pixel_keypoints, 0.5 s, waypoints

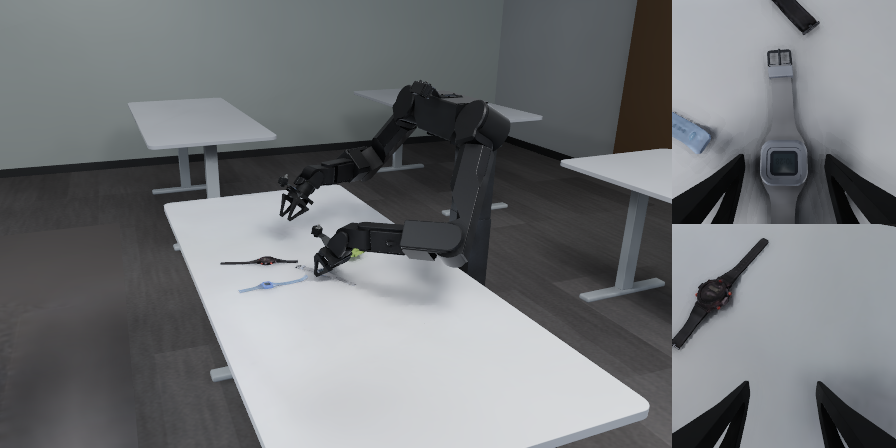R -172 -30 2119, -54 83 -10, -57 -28 77, 52. L -39 142 1899, -46 65 60, 59 -28 76, 62. Camera 801, 0 -94 -34

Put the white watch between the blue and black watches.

R470445500457492498445482502 L505530500491563492483570508
